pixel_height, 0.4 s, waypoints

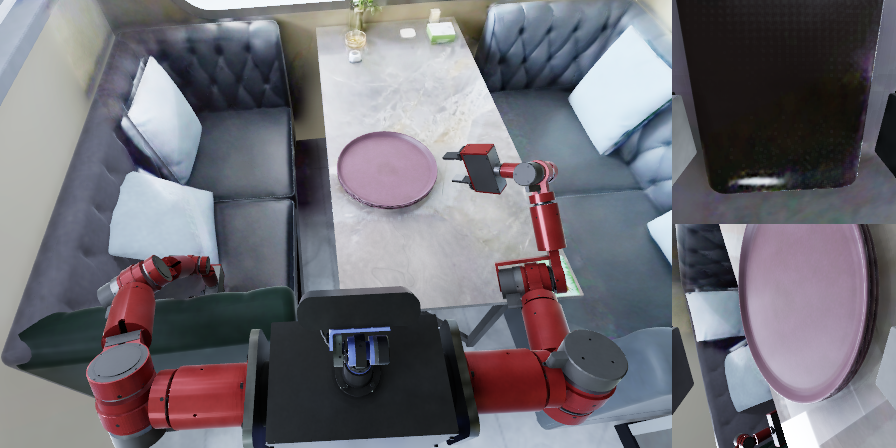R 346 913 824, -63 54 56, 46 84 -29, 78. L -450 1338 570, -10 99 -1, -7 0 100, 77. Camera 1366, -1 83 56, 100 2 0

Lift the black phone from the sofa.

R453167452500500500501 L220303017500500500501
